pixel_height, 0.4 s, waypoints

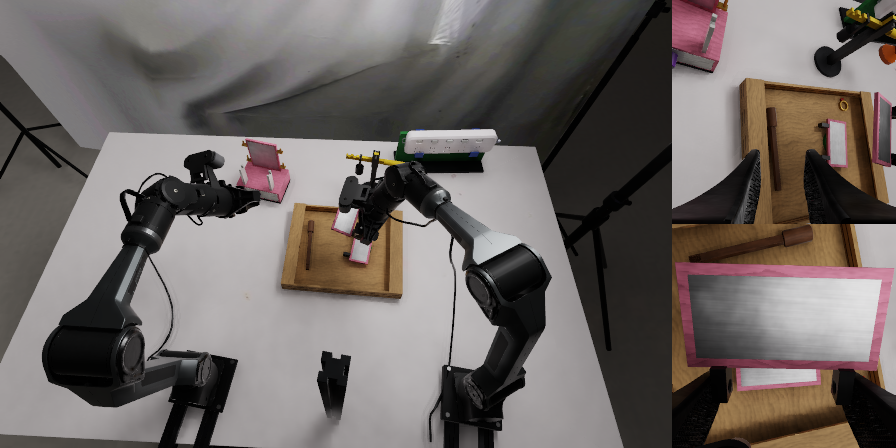R 66 777 463, -29 95 13, 29 -4 96, 72. L -187 676 456, 47 73 50, 87 -46 -16, 25. Camera 930, 0 86 51, 100 0 0

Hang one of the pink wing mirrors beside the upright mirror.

R345203215514504524459 L277189267495514475499
